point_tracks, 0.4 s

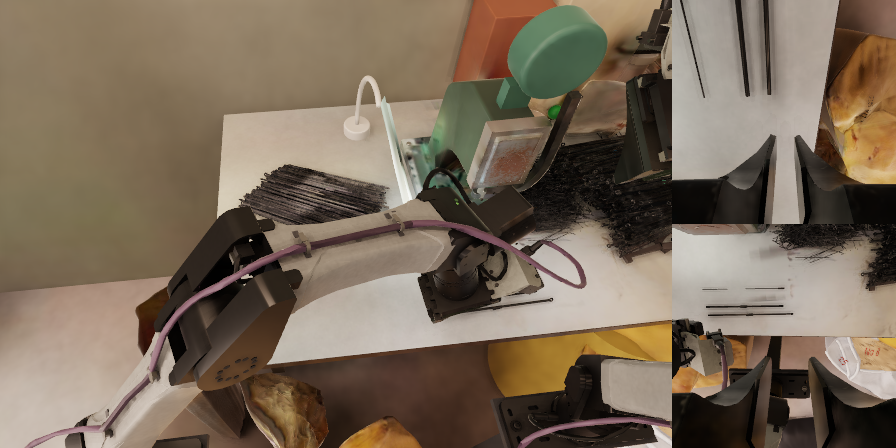R 355 -64 492, -6 13 99, 99 -10 7, 30. L 160 137 647, 30 53 79, 15 80 -59, 14. Camera 658, 0 -57 -82
0: (739.5, 135.1, 0.373)
1: (615.9, 171.5, 0.490)
2: (655.7, 167.6, 0.493)
10: (428.6, 279.1, 0.552)
11: (441.7, 322.1, 0.637)
12: (435.3, 301.8, 0.657)

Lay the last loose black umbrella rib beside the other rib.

0: (739.7, 134.8, 0.373)
1: (616.1, 171.4, 0.490)
2: (655.7, 167.4, 0.493)
10: (407.8, 254.3, 0.501)
11: (431.8, 301.2, 0.586)
12: (425.5, 279.6, 0.605)
